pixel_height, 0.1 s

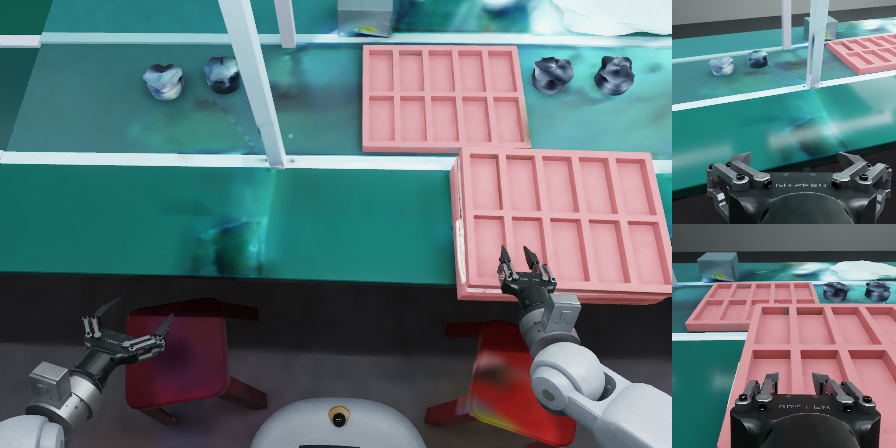R 331 883 293, 5 52 85, 100 1 -6, 40. L -361 843 177, 22 56 80, 96 2 -27, 102. Camera 1024, -2 93 37, 100 2 0

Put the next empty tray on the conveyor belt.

R517256140499499500501
